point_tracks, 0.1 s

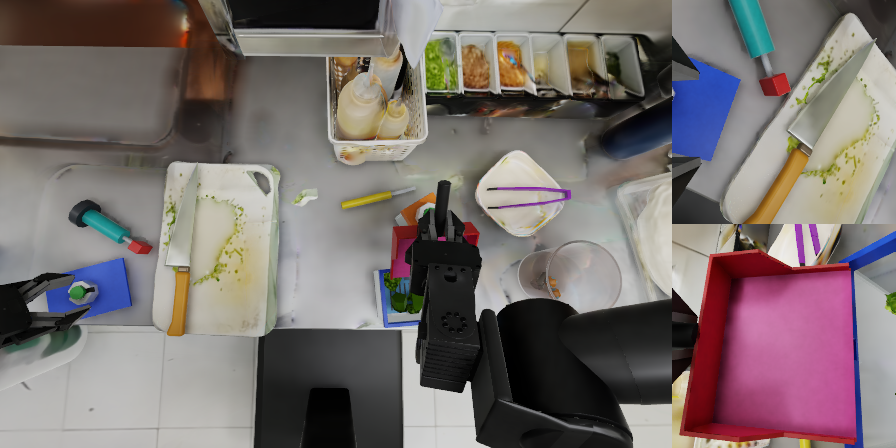R 153 -2 487, 20 -61 77, -98 -7 20, 18. L -471 130 594, 46 -14 87, 58 80 -18, 58. Camera 707, 1 -14 -99
0: (443.7, 283.0, 0.395)
1: (453.1, 223.2, 0.483)
2: (426.2, 221.4, 0.491)
10: (-18.9, 322.9, 0.489)
11: (84.2, 314.3, 0.587)
12: (65.2, 278.0, 0.601)

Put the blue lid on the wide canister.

0: (443.5, 283.2, 0.396)
1: (446.4, 223.0, 0.486)
2: (432.3, 222.1, 0.490)
10: (-24.9, 321.9, 0.497)
11: (78.0, 316.7, 0.593)
12: (61.9, 278.4, 0.607)
